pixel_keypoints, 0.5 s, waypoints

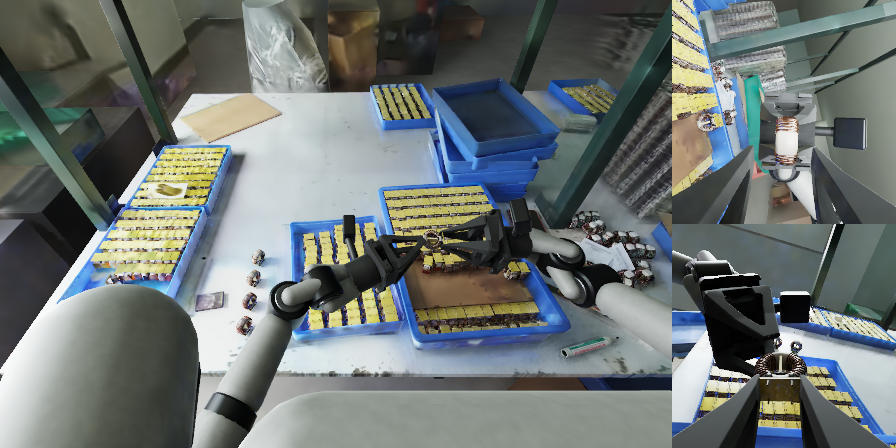R 198 29 593, -100 -3 5, 5 -86 50, 24. L 144 40 594, 89 -41 21, -3 -50 -86, 37. Base. Camera 643, -1 -71 -71

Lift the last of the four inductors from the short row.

R678526500611538503609510498 L533566510593513512587533504 B500500500
